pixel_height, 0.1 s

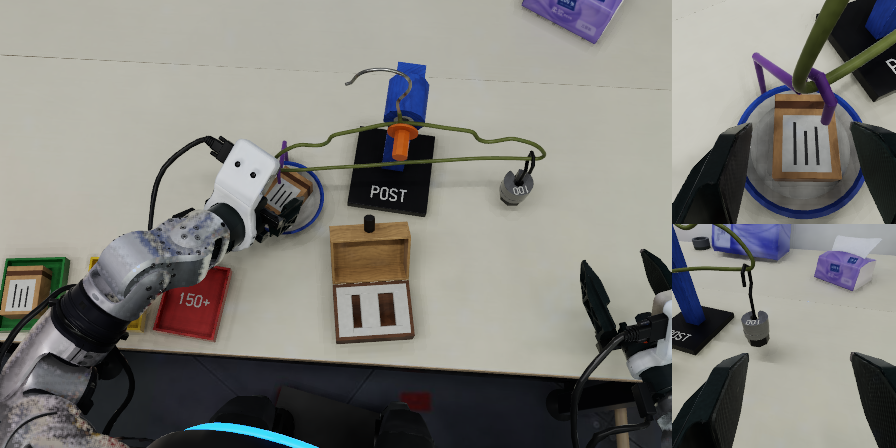R 282 581 174, -18 21 96, 98 0 18, 59. L -70 655 291, 44 60 66, 83 0 -55, 57. Camera 712, 0 94 35, 100 0 0

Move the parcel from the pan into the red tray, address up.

R617266131500500500501 L276189059500500500501
